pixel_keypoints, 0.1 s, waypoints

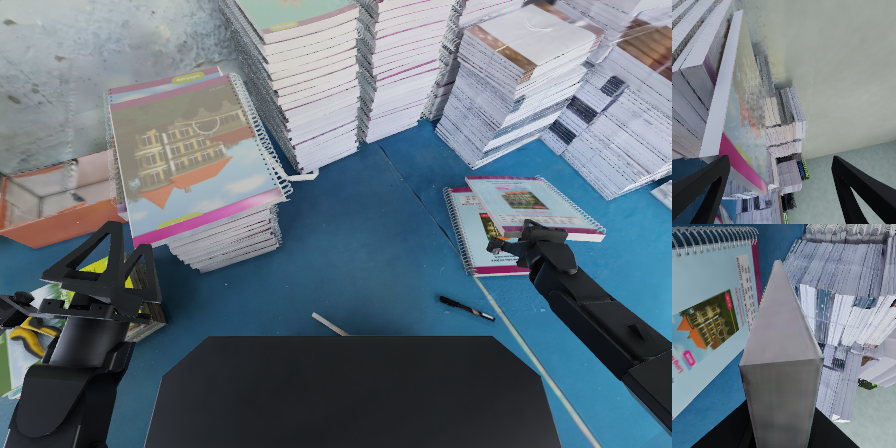R 445 5 692, 20 -56 80, -1 -82 -57, 18. L -253 24 365, 8 -92 39, 16 -37 -91, 79. Base. Camera 784, 0 -49 -87

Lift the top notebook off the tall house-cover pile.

R710554500689508493692498508 L270696546281521559320562552 B500500500
